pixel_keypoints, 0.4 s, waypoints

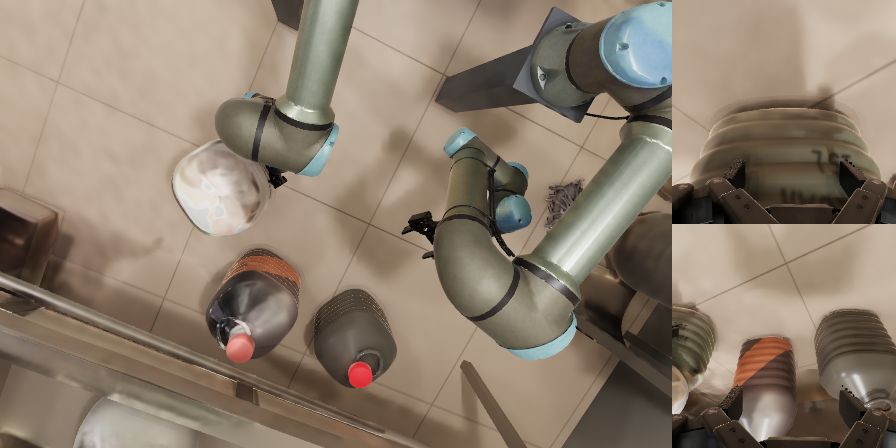R 211 55 1125, -57 27 78, 63 75 20, 88. L -252 -183 1394, -53 7 84, 46 86 22, 87. Camera 1531, 5 22 -97

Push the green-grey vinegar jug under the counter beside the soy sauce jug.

R611514500564506499589554501 L440410499433439498419401500
